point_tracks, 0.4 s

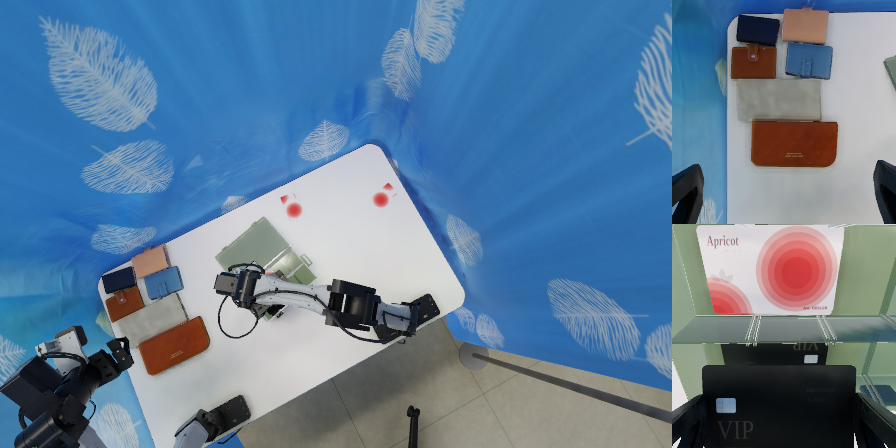R -178 209 1102, 7 28 96, 74 -66 14, 84. L -509 282 834, -21 -21 95, 88 -46 9, 98. Camera 1192, -1 -23 -97
0: (263.5, 292.0, 0.987)
1: (260.3, 309.1, 1.095)
2: (287.6, 284.2, 1.109)
10: (78.7, 387.4, 0.720)
11: (127.7, 340.0, 0.840)
12: (76.7, 366.7, 0.829)

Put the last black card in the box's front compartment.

0: (264.1, 292.4, 0.996)
1: (261.8, 309.1, 1.104)
2: (288.0, 285.0, 1.117)
10: (78.7, 387.4, 0.719)
11: (127.6, 340.0, 0.839)
12: (76.6, 366.7, 0.828)
